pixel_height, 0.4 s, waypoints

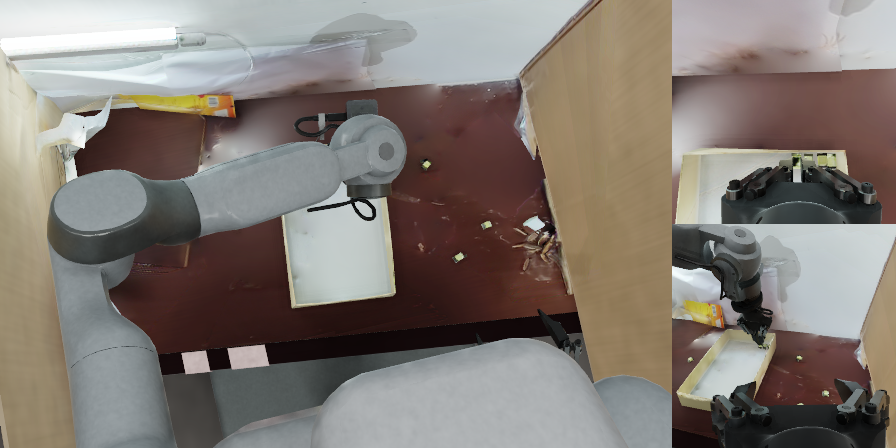R 228 1118 57, -32 51 80, 93 2 36, 89. L 20 1317 339, -9 96 27, 99 7 8, 10. Camera 1340, 0 99 17, 100 0 0

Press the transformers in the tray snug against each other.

R509325223500500500500 L351153023500500500515
